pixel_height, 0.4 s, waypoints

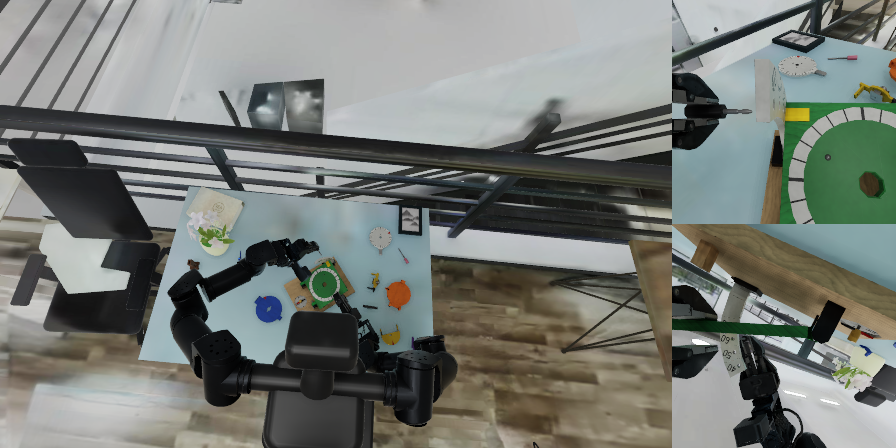R 35 1322 208, -51 0 86, -39 -89 -23, 24. L -70 1293 411, 60 71 37, -61 70 -38, 14. Camera 1427, 2 93 37, 100 -2 0

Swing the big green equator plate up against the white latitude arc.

R338296111503499495476 L316249134501502499486
